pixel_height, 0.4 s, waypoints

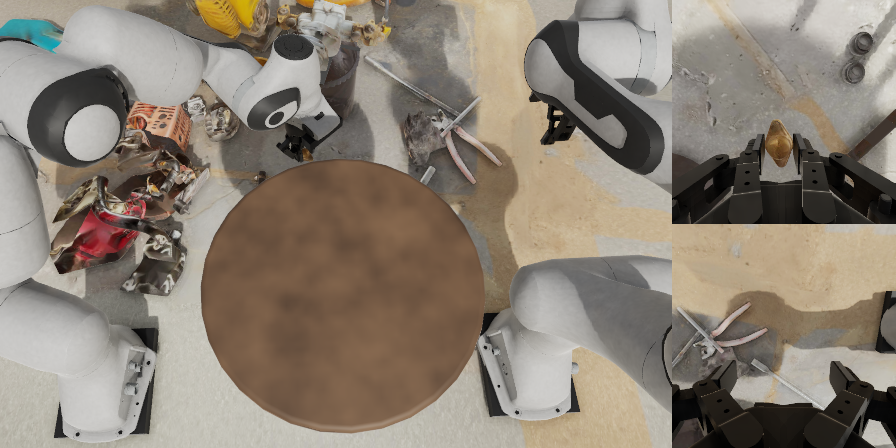R 376 764 557, 0 100 1, 7 1 -100, 85. L -63 1016 649, 1 100 -1, -71 0 -70, 26. Camera 1093, 1 91 42, 100 -1 0

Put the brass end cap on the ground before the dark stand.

L322152047501515502474
